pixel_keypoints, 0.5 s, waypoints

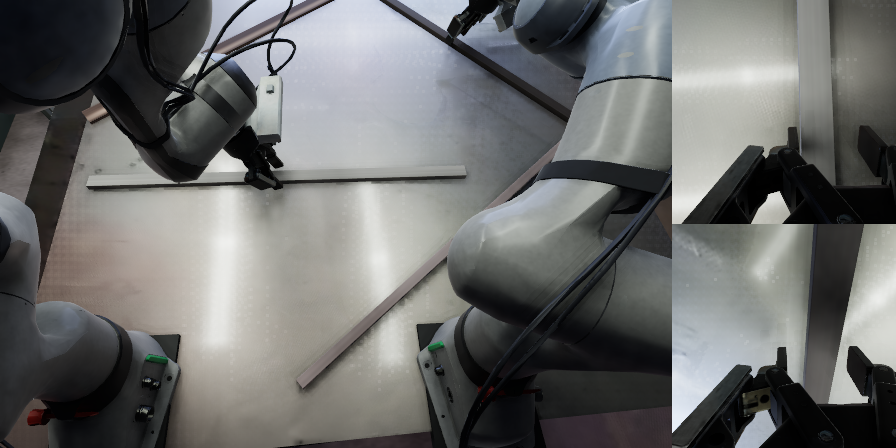R 322 -503 1069, -23 25 94, -75 57 -34, 51. L -121 -102 832, 39 42 82, 5 88 -48, 51. Camera 706, 2 -49 -87

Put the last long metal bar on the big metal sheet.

R653147451636193459615213453 L412376518444449514444405517
